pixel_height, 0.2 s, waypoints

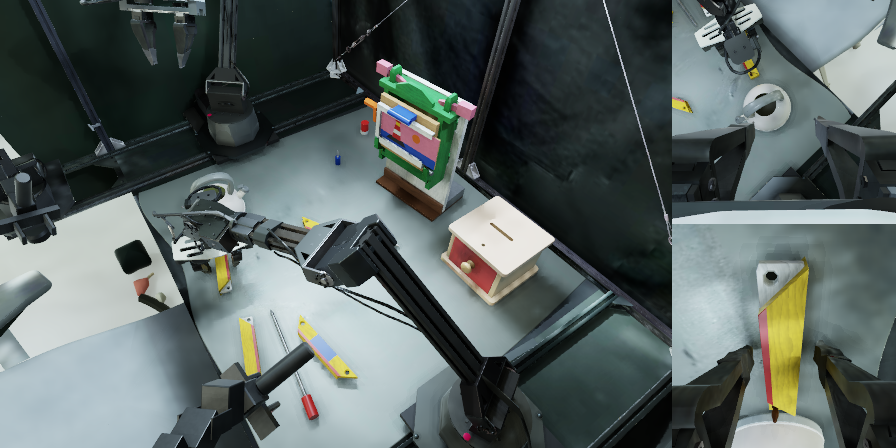R -252 780 553, -7 97 24, -96 0 -27, 44. L -322 432 782, -9 88 -47, -98 1 20, 48. Camera 794, -1 76 65, 100 1 0

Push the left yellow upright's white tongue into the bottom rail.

R221265018500500500501 L168060362500500500499
